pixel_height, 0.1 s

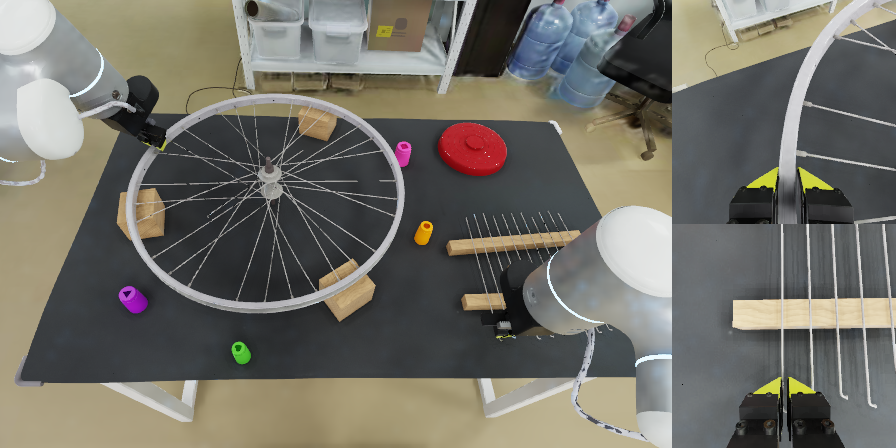R 329 688 235, -1 100 10, 100 1 4, 4. L -380 639 642, 13 94 32, 93 0 -38, 14. Camera 722, 3 83 56, 100 -4 0

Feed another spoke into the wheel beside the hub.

R504327058501500500496 L158145084500500500486
